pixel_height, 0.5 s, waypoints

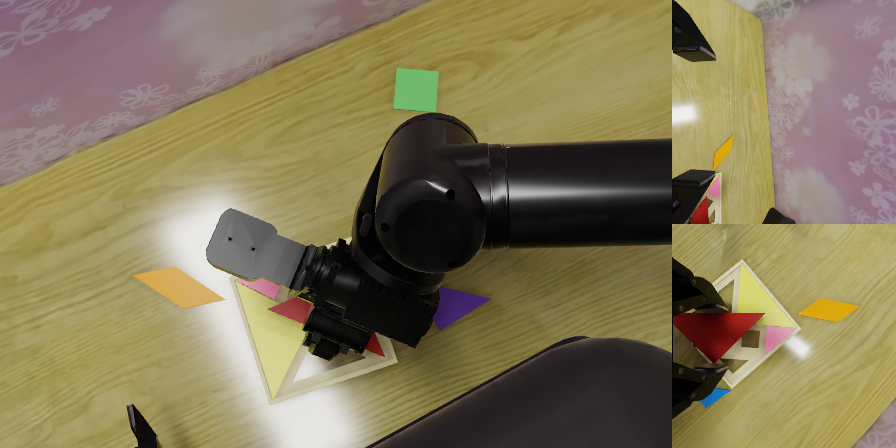R -1 1037 94, -14 99 5, 38 1 92, 59. L -216 889 -15, -25 57 79, 95 -1 31, 107. Camera 1080, 0 99 16, 100 0 0

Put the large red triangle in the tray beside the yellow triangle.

R319346040501432499495
